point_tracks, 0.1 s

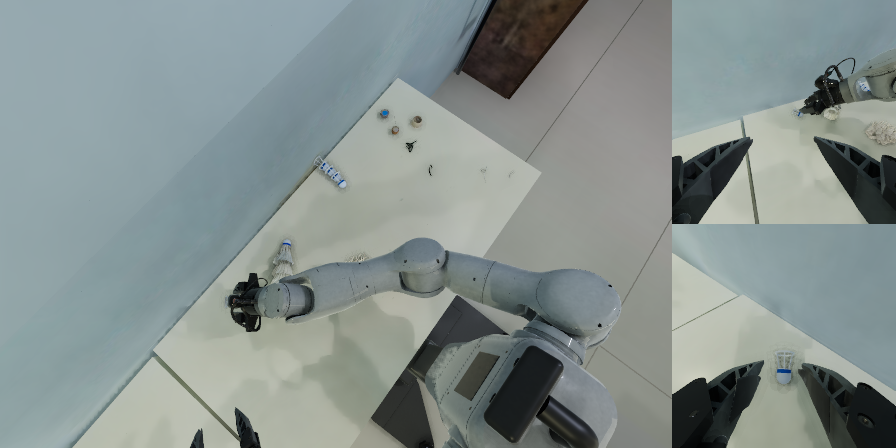R -280 222 949, -71 18 68, 1 -97 26, 49. L -247 425 712, -38 -53 76, 88 -46 12, 79. Camera 1045, 0 -26 -96
0: (260.3, 302.0, 0.868)
1: (235.5, 315.5, 0.940)
2: (237.6, 290.4, 0.958)
10: (227.0, 489.0, 0.621)
11: (240.7, 412.7, 0.718)
12: (197.6, 437.4, 0.706)

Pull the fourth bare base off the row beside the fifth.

0: (261.0, 299.7, 0.869)
1: (236.0, 313.2, 0.942)
2: (238.4, 287.9, 0.960)
